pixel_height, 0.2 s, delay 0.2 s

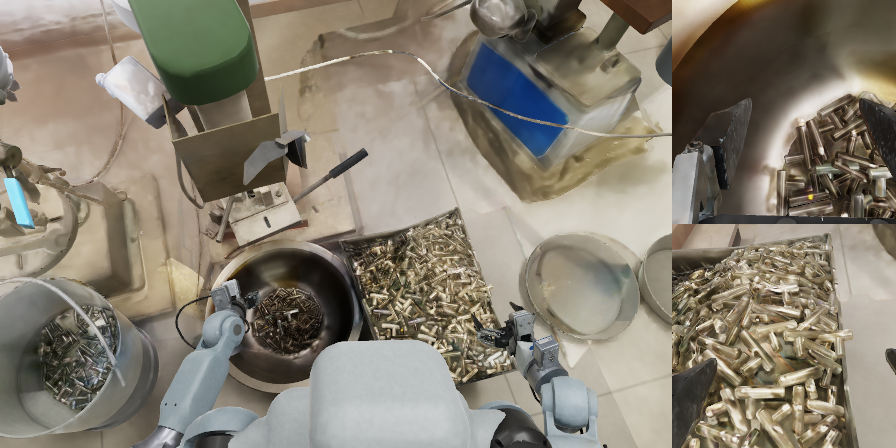R 372 1162 316, -24 58 78, 96 1 28, 101. L -278 1414 424, -1 84 55, 95 -15 26, 65. Camera 1542, 0 91 42, 100 0 0

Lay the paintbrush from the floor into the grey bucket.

L227283162501504501495
